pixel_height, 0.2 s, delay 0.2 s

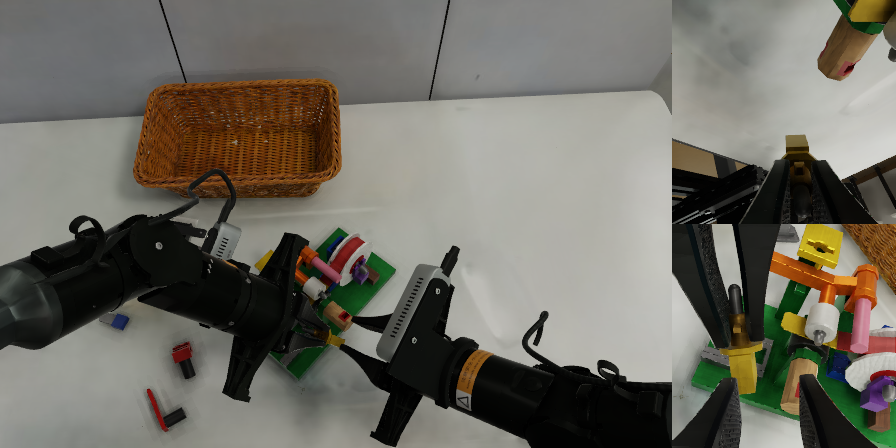R 24 544 191, -72 50 47, 39 -26 88, 25. L -25 544 196, 60 80 3, 34 -28 90, 9. Camera 684, 0 85 52, 100 0 0

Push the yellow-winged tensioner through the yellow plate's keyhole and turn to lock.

R385331135468523500523 L308302164481481484491
